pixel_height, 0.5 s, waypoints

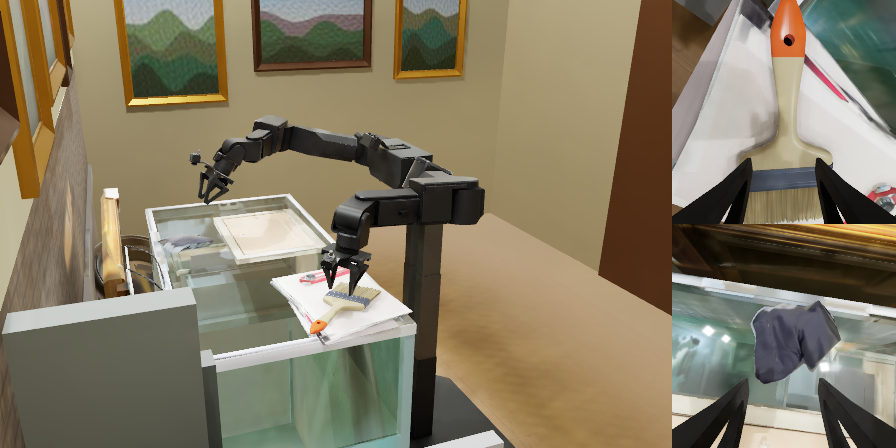R -394 570 1792, -53 81 -26, -49 -3 87, 53. L 12 639 1318, -14 99 -6, -89 -10 45, 49. Base. Camera 714, 0 34 94, 100 0 0

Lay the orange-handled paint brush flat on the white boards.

R205198144500500500501 L341285082499499501501 B500500500
